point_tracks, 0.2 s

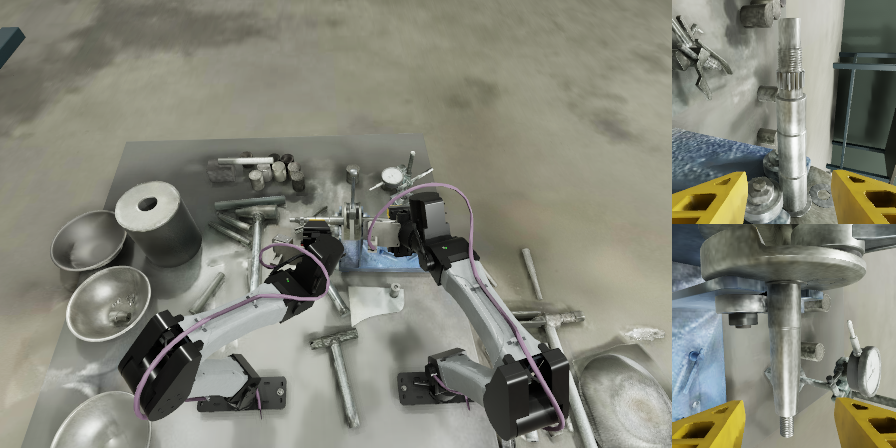R 131 2 893, -32 -23 92, 0 -97 -24, 46. L -44 21 897, 0 -57 83, 1 -82 -57, 42. Camera 958, -1 -57 -82
0: (417.6, 237.8, 0.783)
1: (390.7, 238.0, 0.901)
2: (391.6, 211.1, 0.885)
10: (315.3, 266.1, 0.798)
11: (317.5, 222.2, 0.880)
12: (317.9, 243.3, 0.915)

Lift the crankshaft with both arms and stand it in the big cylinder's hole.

0: (412.8, 234.9, 0.803)
1: (387.3, 234.5, 0.921)
2: (388.2, 208.1, 0.904)
10: (317.4, 257.9, 0.815)
11: (320.6, 215.0, 0.895)
12: (320.9, 235.9, 0.931)
